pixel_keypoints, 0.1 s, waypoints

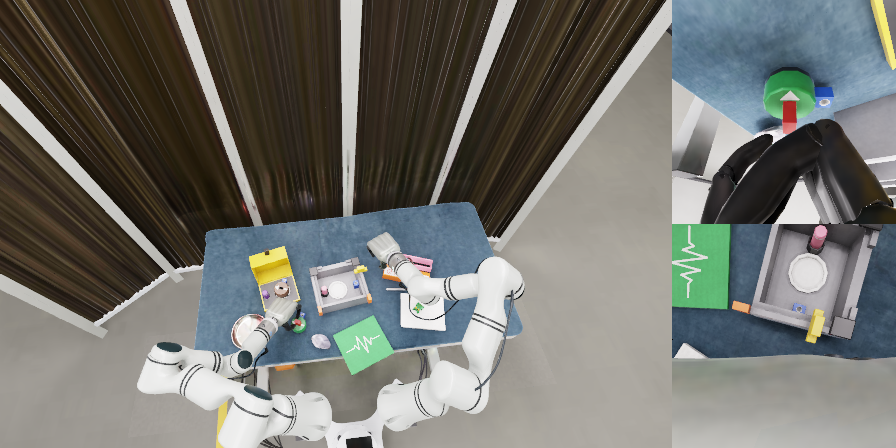R 144 128 1221, -24 64 73, -48 -73 49, 39, tips -19 94 113, -35 126 136, -30 86 77, -42 85 60, -61 80 54. L -142 346 1248, 51 62 60, 34 -78 52, 21, tips 9 94 110, 33 115 140, 31 83 84, 45 84 68, 61 80 58. Camera 1296, -3 -55 -83

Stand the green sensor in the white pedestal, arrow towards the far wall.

R543527488539571484526549488t500499501i500502500 L431622489454636493449657488t500500499i500499500l500500500
